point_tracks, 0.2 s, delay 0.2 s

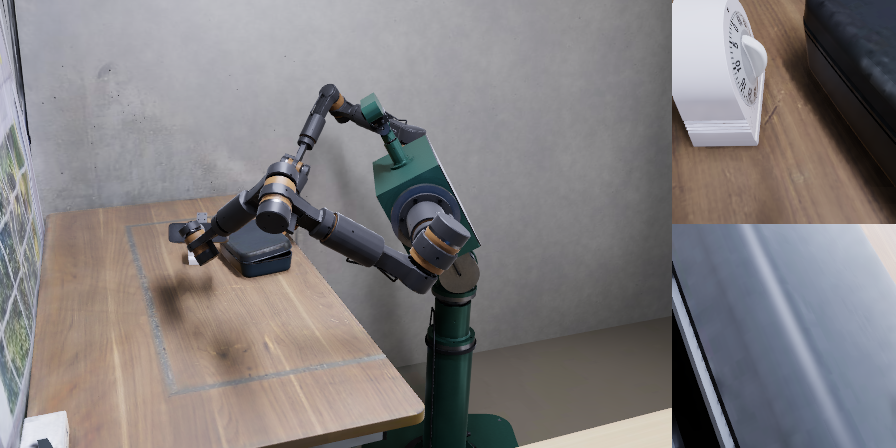R -188 4 2095, -32 62 -71, -77 -61 -18, 72. L -352 32 1898, -6 8 100, 100 -1 6, 60. Base. Camera 807, 0 -94 -34
0: (287.6, 201.2, 2.181)
1: (285.0, 234.7, 2.103)
2: (260.5, 216.0, 2.086)
10: (199.1, 233.1, 1.778)
11: (220.2, 235.7, 1.900)
12: (190.2, 236.2, 1.895)
base: (0.000, 0.000, 0.000)

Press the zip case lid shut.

0: (287.7, 207.9, 2.190)
1: (285.0, 241.5, 2.112)
2: (260.7, 223.0, 2.096)
10: (184.0, 232.8, 1.820)
11: (205.4, 235.4, 1.942)
12: (176.3, 235.8, 1.938)
